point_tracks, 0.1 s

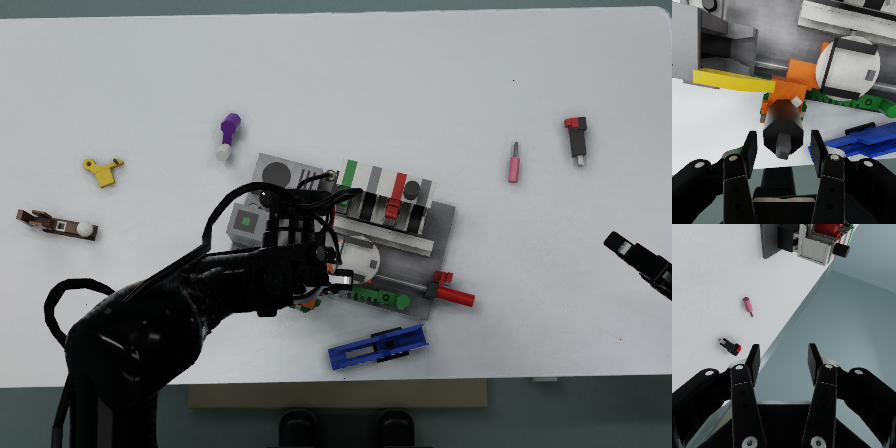R 368 29 1057, -56 -54 63, -57 -30 -77, 50. L -47 87 1127, 1 21 98, 100 7 -2, 52. Camera 1243, 0 -21 -98
0: (698.8, 302.3, 0.982)
1: (628.7, 254.1, 1.084)
2: (612.5, 239.1, 1.030)
10: (297.2, 273.7, 1.010)
11: (327.6, 288.6, 1.126)
12: (275.8, 285.0, 1.128)

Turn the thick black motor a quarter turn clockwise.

0: (698.8, 302.2, 0.982)
1: (628.6, 254.1, 1.084)
2: (612.4, 239.1, 1.030)
10: (296.7, 275.5, 1.018)
11: (326.8, 290.0, 1.134)
12: (275.4, 286.3, 1.136)
